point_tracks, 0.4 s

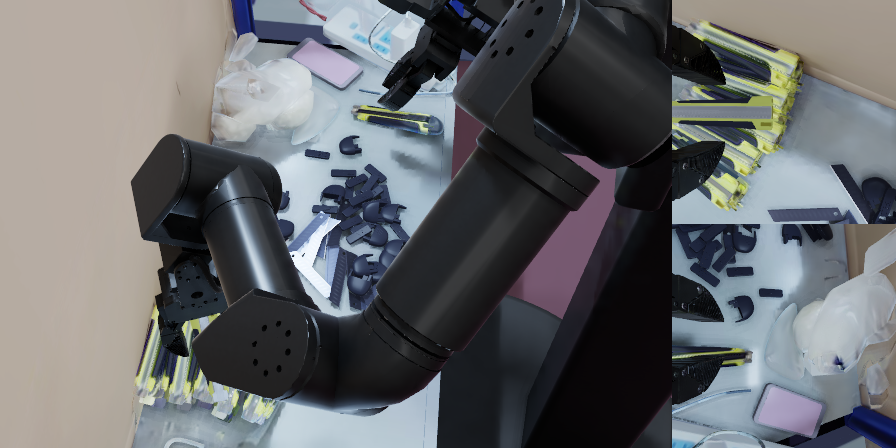R 86 -208 1377, -49 40 78, 23 -80 55, 33. L -168 152 1139, 0 57 82, 96 -23 16, 57. Camera 1107, 0 -57 -82
0: (433.2, 51.9, 1.283)
1: (386.7, 105.5, 1.362)
2: (393.2, 81.8, 1.391)
10: (196.6, 292.9, 1.041)
11: (237.1, 332.1, 1.145)
12: (179.5, 346.5, 1.133)

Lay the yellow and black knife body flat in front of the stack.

0: (433.3, 51.7, 1.284)
1: (386.8, 105.2, 1.363)
2: (393.2, 81.8, 1.391)
10: (199.7, 302.9, 1.060)
11: (237.5, 340.9, 1.164)
12: (184.8, 354.4, 1.153)
